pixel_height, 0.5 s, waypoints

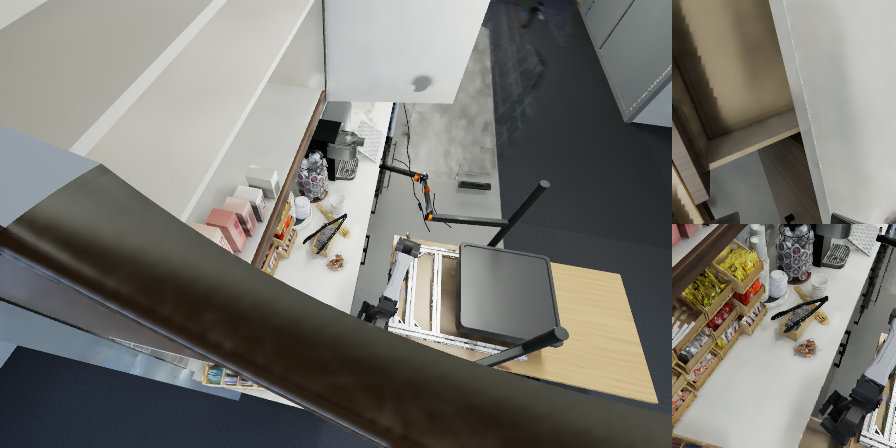R 146 1439 436, -41 91 6, -81 -39 44, 74. Camera 1719, 0 84 54, 100 0 0

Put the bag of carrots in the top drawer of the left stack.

R345273289491524468500
